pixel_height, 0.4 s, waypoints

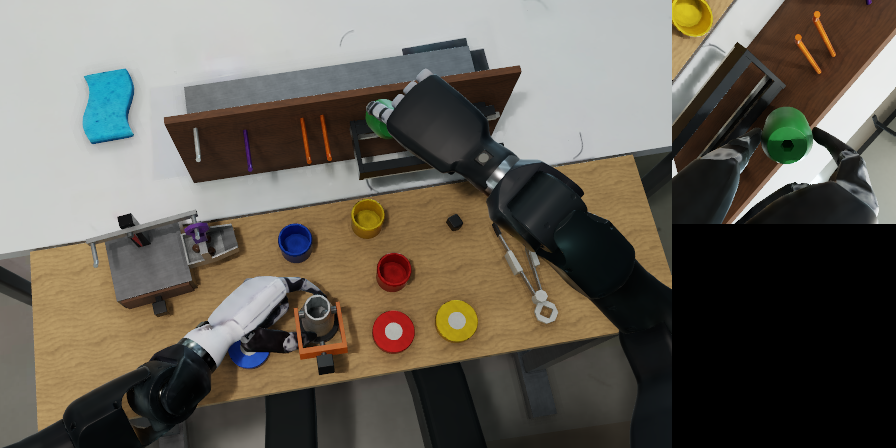R 63 803 386, -33 79 51, -72 -57 40, 40, tips 6 91 174, 8 149 188, -6 95 121, -25 98 124, -43 98 120. L -28 973 185, 82 53 -19, 24 -2 97, 44, tips 4 110 164, 5 176 168, 14 112 108, 34 115 106, 51 120 104. Camera 1021, 0 95 31, 100 0 0

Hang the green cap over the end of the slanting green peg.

R388130215503510502460t500500500i500500500 L314316049501500500456t500499500i500500500m500500500
